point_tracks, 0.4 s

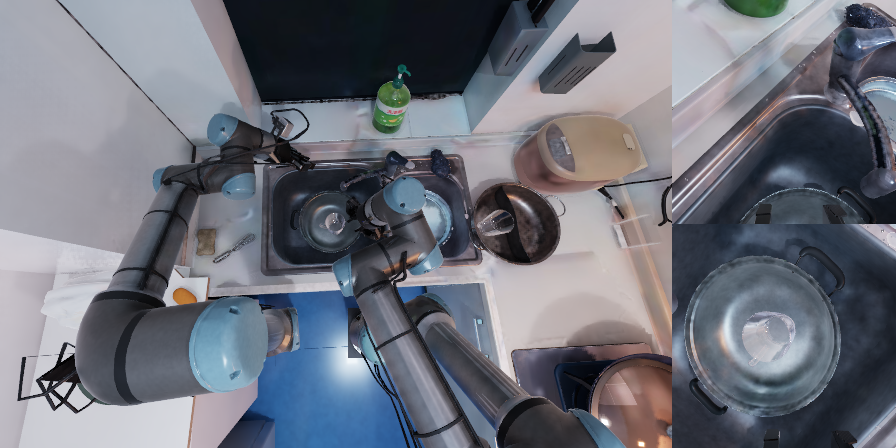R 58 0 814, -26 19 95, 61 79 1, 32. L -89 -198 868, 58 7 82, 60 65 -48, 31. Camera 983, 0 -27 -96
0: (370.1, 215.3, 0.701)
1: (349.8, 217.4, 0.814)
2: (360.2, 230.9, 0.815)
10: (280.8, 152.2, 0.770)
11: (312.8, 167.1, 0.856)
12: (304.1, 158.6, 0.880)

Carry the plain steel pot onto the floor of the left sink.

0: (370.3, 215.3, 0.698)
1: (349.9, 217.4, 0.811)
2: (360.3, 231.0, 0.812)
10: (280.7, 151.8, 0.768)
11: (312.7, 166.8, 0.853)
12: (304.0, 158.2, 0.878)
